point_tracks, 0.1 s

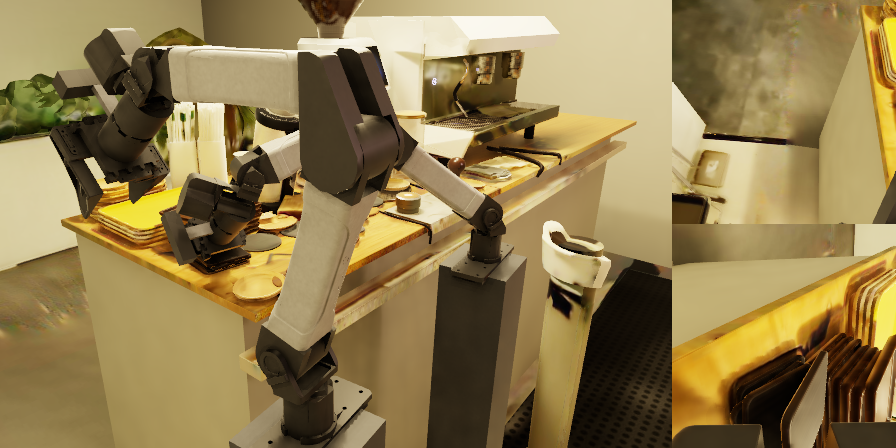R -224 38 1089, -51 39 77, -41 -89 19, 7. L -319 -29 775, -63 44 64, 56 -30 77, 74. Camera 481, 0 -93 -36
0: (246.3, 218.7, 0.997)
1: (226.0, 248.9, 1.087)
2: (221.0, 236.8, 1.092)
10: (146.2, 160.0, 0.699)
11: (139.4, 195.4, 0.811)
12: (80.9, 213.3, 0.739)

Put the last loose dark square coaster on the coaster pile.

0: (246.7, 222.7, 1.001)
1: (226.9, 250.1, 1.093)
2: (223.1, 241.2, 1.097)
10: (146.2, 160.1, 0.699)
11: (139.5, 195.5, 0.811)
12: (81.0, 213.4, 0.739)
